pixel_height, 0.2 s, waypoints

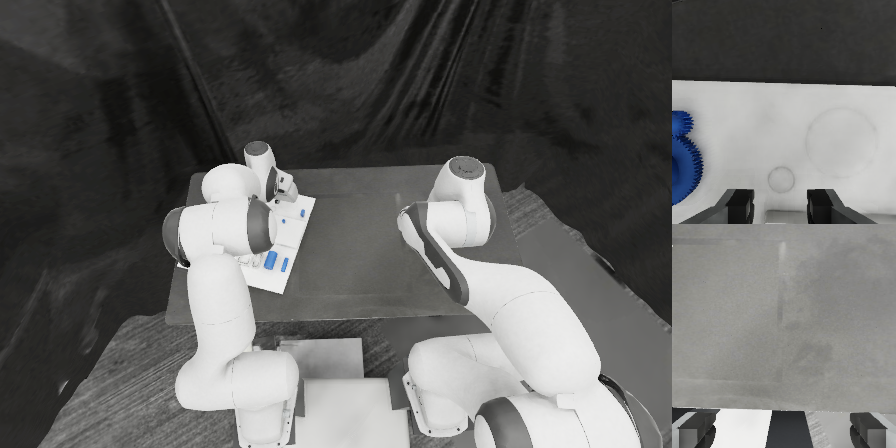R 249 881 449, -1 100 2, 100 1 6, 78. L -243 1138 707, -1 100 -1, 97 1 -23, 30. Camera 1197, -1 88 47, 100 1 0

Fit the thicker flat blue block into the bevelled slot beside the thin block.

R433230316500500500501 L290206063501498500501
